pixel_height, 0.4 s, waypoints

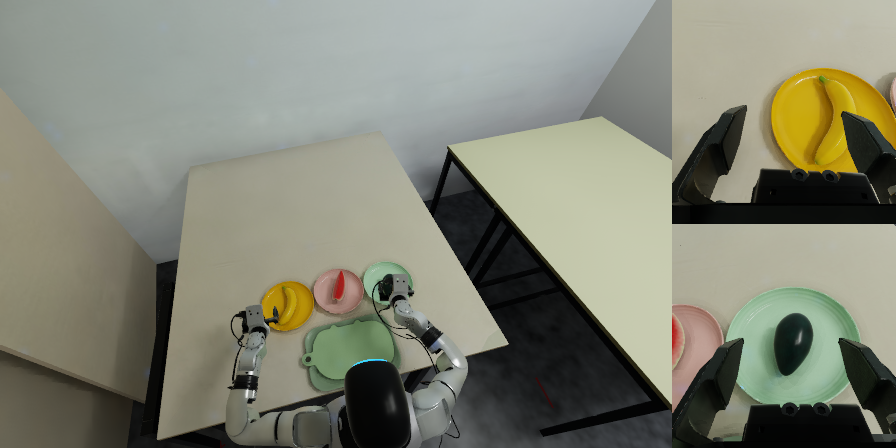R 179 977 541, -4 47 88, 100 6 1, 81. L -279 966 440, -14 43 89, 99 0 15, 81. Camera 1091, -2 76 65, 100 3 0

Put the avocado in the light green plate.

done
